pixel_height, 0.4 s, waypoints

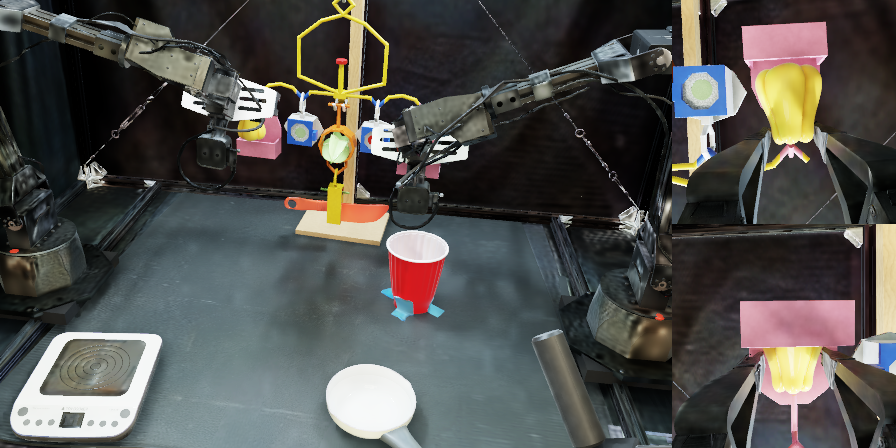R 161 395 1012, 18 51 84, -98 3 19, 42. L -135 343 1037, 18 52 83, -98 -1 22, 31. Camera 618, 2 47 88, 100 -4 0

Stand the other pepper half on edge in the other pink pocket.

R421150223500500500521 L250110275500500500469
